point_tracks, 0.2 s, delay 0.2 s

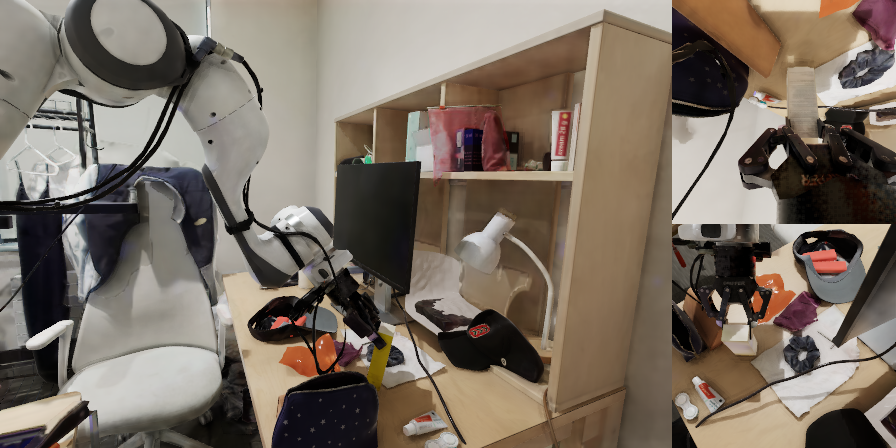R 99 245 703, 64 76 -10, 28 -11 95, 46. Camera 469, 2 -99 -14
0: (346.1, 294.0, 0.715)
1: (379.6, 344.8, 0.672)
2: (384.2, 331.2, 0.734)

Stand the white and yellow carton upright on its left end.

0: (322.1, 303.6, 0.722)
1: (364.7, 340.8, 0.699)
2: (366.2, 335.2, 0.724)
